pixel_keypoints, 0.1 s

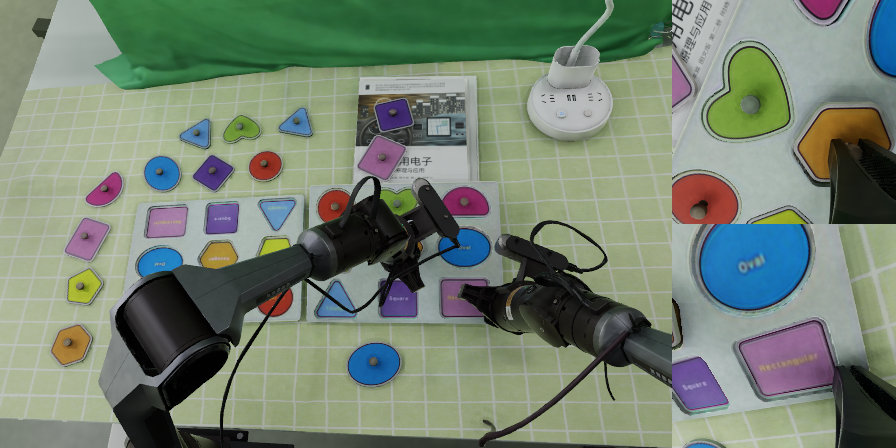R 236 127 812, -4 16 99, 93 36 -3, 5. L 98 38 843, 24 14 96, 47 85 -24, 12. Camera 837, -12 -41 -90

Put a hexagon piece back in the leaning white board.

R690632507655632506668640505 L548529505564555505554531504
